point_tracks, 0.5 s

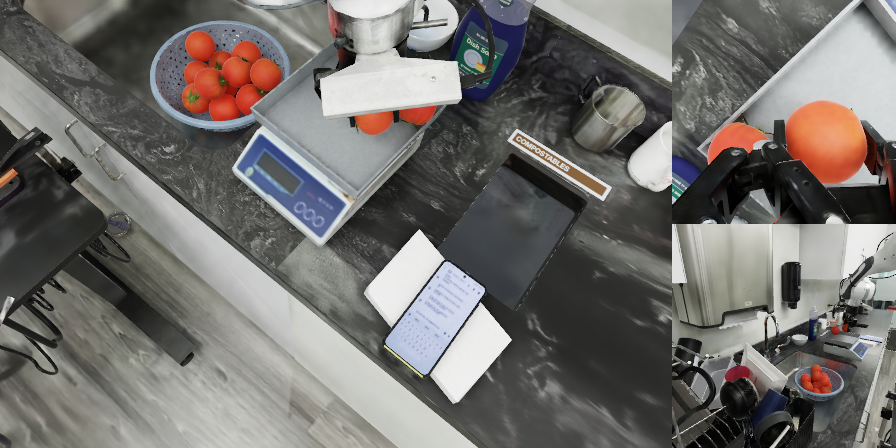R 51 -146 649, 9 36 93, -99 11 6, 54. Camera 672, 6 -41 -91
0: (371.3, 54.1, 0.537)
1: (401.2, 112.2, 0.646)
2: (346.3, 118.8, 0.651)

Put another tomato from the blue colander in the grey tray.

0: (383.8, 73.8, 0.564)
1: (396.8, 127.6, 0.674)
2: (372.5, 130.5, 0.676)
